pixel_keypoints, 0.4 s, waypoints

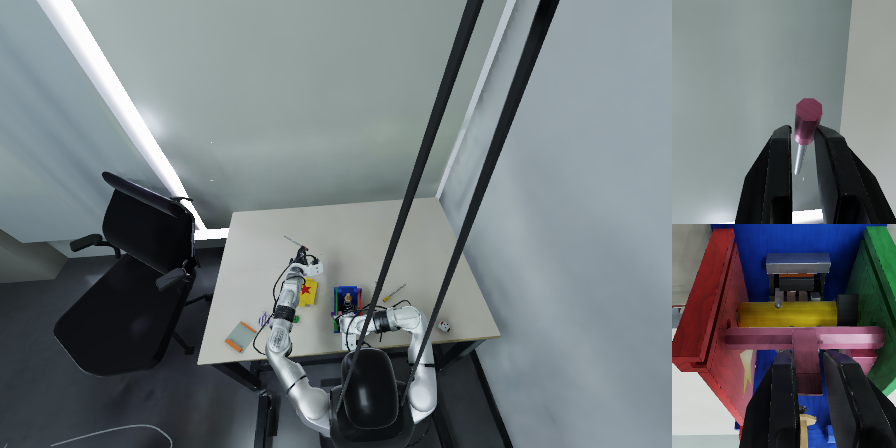R 46 352 997, 2 25 97, -100 1 2, 12. L -122 99 1019, 10 -62 78, 4 78 62, 10. Camera 1094, -2 -65 -76

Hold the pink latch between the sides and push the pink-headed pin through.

R513648510516642510510642509 L456578494463544492460539501
